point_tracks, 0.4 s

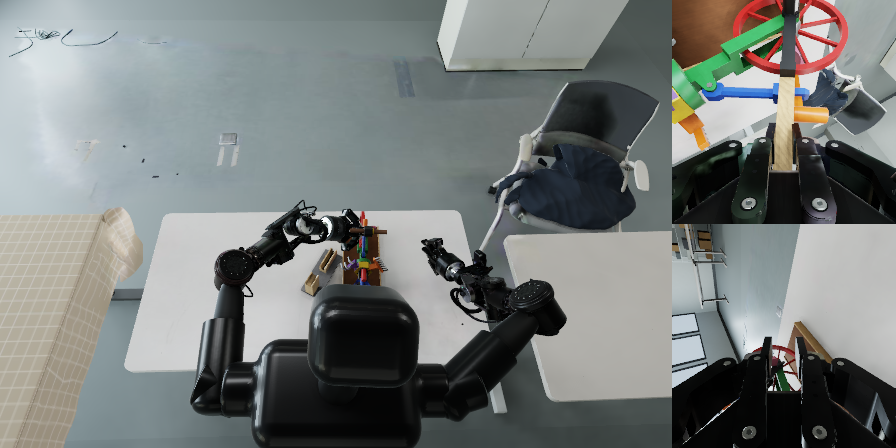R 299 73 1265, -32 -41 86, 17 86 47, 25. L 87 24 1227, 72 8 69, 3 -100 8, 17. Camera 1267, 2 -54 -84
0: (446.2, 263.6, 1.162)
1: (425.3, 240.1, 1.254)
2: (426.0, 251.4, 1.275)
10: (336.3, 228.9, 1.144)
11: (363.0, 225.8, 1.228)
12: (362.7, 237.2, 1.225)

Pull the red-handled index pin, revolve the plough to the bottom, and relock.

0: (445.5, 263.4, 1.163)
1: (424.8, 239.9, 1.255)
2: (425.5, 251.0, 1.276)
10: (336.3, 230.7, 1.140)
11: (363.0, 229.9, 1.224)
12: (362.9, 236.1, 1.223)
